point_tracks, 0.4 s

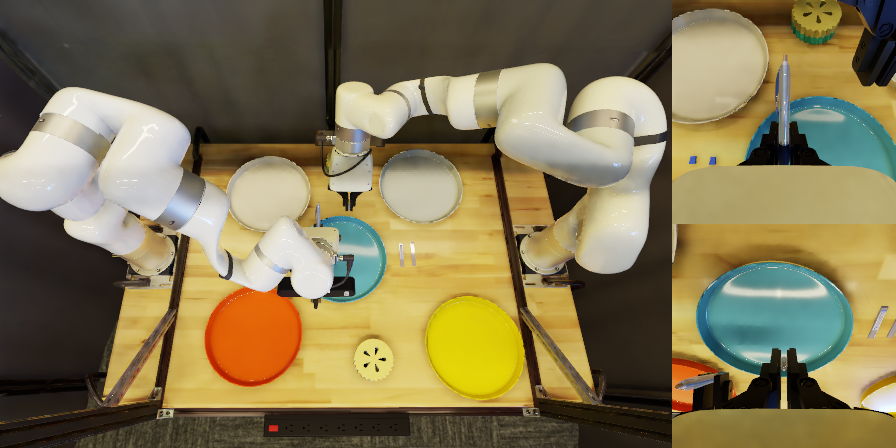R 33 -50 943, -2 73 68, 100 1 2, 4. L -45 17 942, -1 -28 96, 100 0 1, 10. Camera 1015, 0 -37 -93
0: (351.1, 164.6, 0.862)
1: (344.2, 204.3, 0.943)
2: (353.8, 204.4, 0.943)
10: (316.5, 246.6, 0.826)
11: (324.2, 230.8, 0.942)
12: (312.5, 230.7, 0.941)

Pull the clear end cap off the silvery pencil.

0: (368.3, 217.2, 0.875)
1: (360.8, 239.3, 0.981)
2: (368.3, 239.2, 0.981)
10: (316.5, 246.6, 0.826)
11: (323.1, 230.8, 0.942)
12: (313.7, 230.7, 0.941)
